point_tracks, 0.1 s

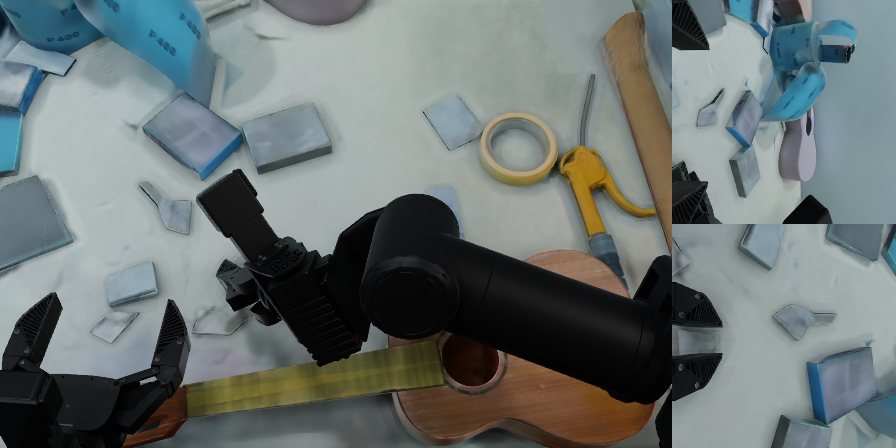R -105 41 822, -39 -9 92, 77 -58 27, 25. L -209 62 676, 6 -75 66, 100 5 -3, 108. Camera 781, 0 -42 -91
0: (278.2, 275.4, 0.711)
1: (230.9, 270.9, 0.816)
2: (261.8, 247.8, 0.828)
10: (82.5, 402.2, 0.596)
11: (185.5, 292.4, 0.674)
12: (54.6, 284.8, 0.678)

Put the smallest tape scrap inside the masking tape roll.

0: (279.4, 275.3, 0.710)
1: (239.5, 264.5, 0.817)
2: (253.1, 254.3, 0.823)
